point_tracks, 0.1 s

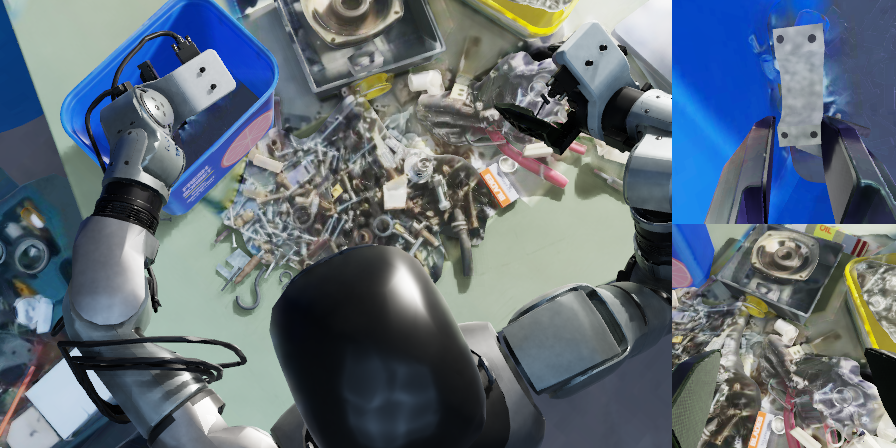R 201 -148 860, -61 -40 68, 68 -70 20, 82. L -191 -138 965, 1 -24 97, 52 83 20, 24. Camera 1016, 0 -20 -98
0: (631.3, 116.3, 0.778)
1: (500.0, 113.3, 0.850)
2: (562.9, 47.3, 0.870)
10: (145.8, 116.2, 0.849)
11: (180.8, 120.2, 0.970)
12: (159.8, 87.8, 0.961)

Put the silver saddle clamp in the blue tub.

0: (631.4, 116.3, 0.778)
1: (500.0, 113.3, 0.850)
2: (563.0, 47.1, 0.870)
10: (147.3, 119.5, 0.866)
11: (173.9, 112.2, 0.984)
12: (164.3, 97.6, 0.979)
